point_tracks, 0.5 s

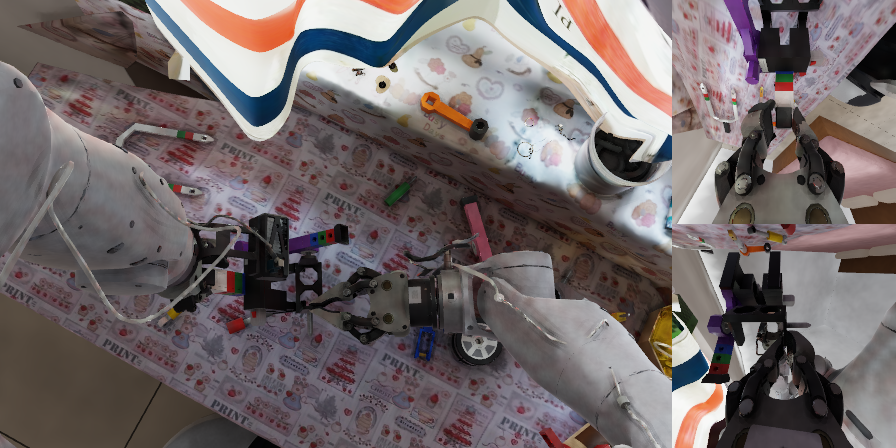R -24 101 889, -99 6 11, 3 97 -24, 4. L -158 64 875, 10 22 97, 2 97 -22, 22. Camera 1030, 0 -23 -97
0: (415.7, 303.4, 0.876)
1: (315.7, 298.1, 0.892)
2: (316.2, 317.7, 0.886)
10: (170.2, 260.2, 0.758)
11: (202.4, 294.9, 0.870)
12: (202.9, 260.1, 0.879)

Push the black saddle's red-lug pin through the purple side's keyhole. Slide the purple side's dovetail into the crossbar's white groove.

0: (415.1, 297.5, 0.878)
1: (315.4, 294.0, 0.894)
2: (315.8, 310.5, 0.889)
10: (169.4, 259.9, 0.759)
11: (201.5, 285.3, 0.873)
12: (201.7, 268.6, 0.877)
